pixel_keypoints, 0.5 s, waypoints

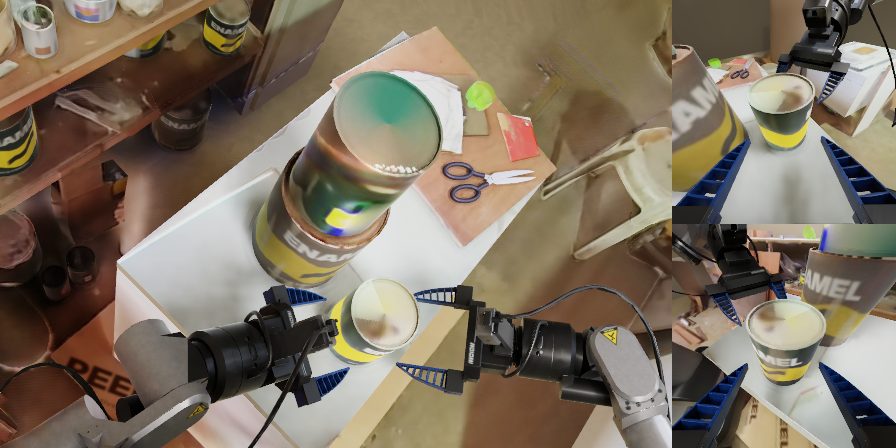R 115 168 961, -97 -11 20, 19 -89 42, 102. L -12 164 906, 68 -3 74, 32 91 -25, 102. Camera 938, 31 -36 -88

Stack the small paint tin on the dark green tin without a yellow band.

R658681496573720493585607494 L430690500507730499479607500
